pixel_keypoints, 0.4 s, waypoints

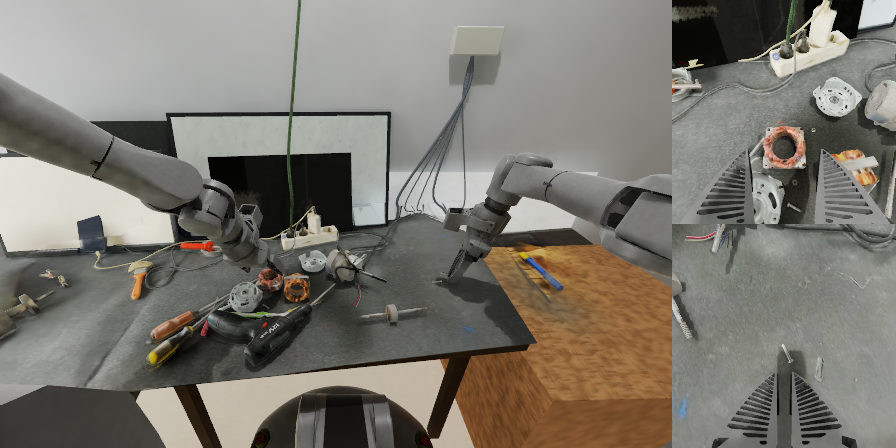R 345 155 803, -20 82 54, 35 -46 82, 15. L -200 129 759, 6 47 88, 99 7 -10, 87. Base. Camera 563, 1 -87 -49

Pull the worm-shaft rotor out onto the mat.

R635531500616583505616574496 L415547507449574505409569506 B500500500
